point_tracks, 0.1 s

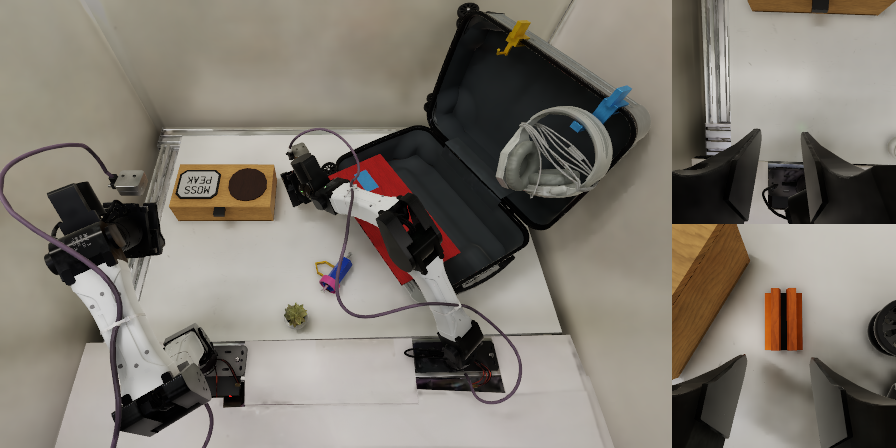R -102 -100 1104, -39 -27 88, 87 -42 25, 57. L -382 33 758, -6 -19 98, 100 -4 5, 35. Camera 950, 2 -52 -86
0: (315.5, 199.4, 0.999)
1: (290.4, 195.9, 1.095)
2: (313.3, 185.8, 1.114)
10: (120.8, 255.9, 0.640)
11: (164.4, 239.2, 0.759)
12: (137.1, 240.5, 0.756)

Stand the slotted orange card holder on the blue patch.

0: (315.4, 198.7, 1.002)
1: (290.2, 195.3, 1.098)
2: (313.4, 185.0, 1.117)
10: (120.8, 255.9, 0.640)
11: (164.7, 239.2, 0.759)
12: (136.9, 240.4, 0.756)
